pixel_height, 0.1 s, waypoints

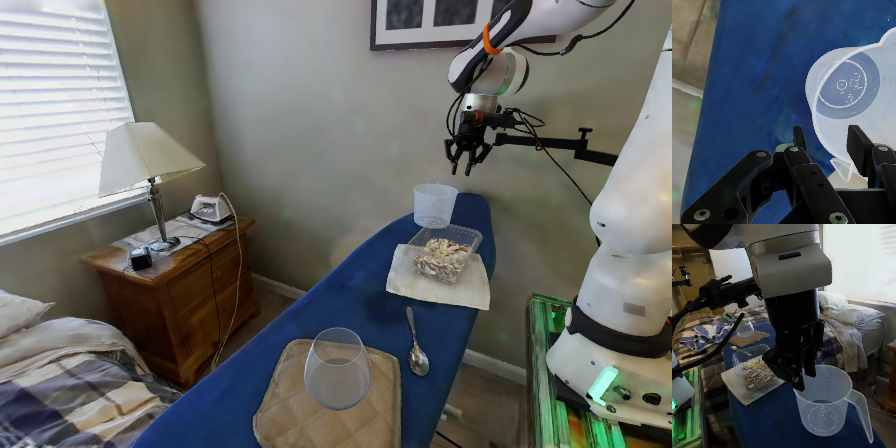R 381 262 973, -9 100 2, -99 -9 8, 38. Camera 438, 0 41 91, 100 0 0

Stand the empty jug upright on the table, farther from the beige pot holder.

done
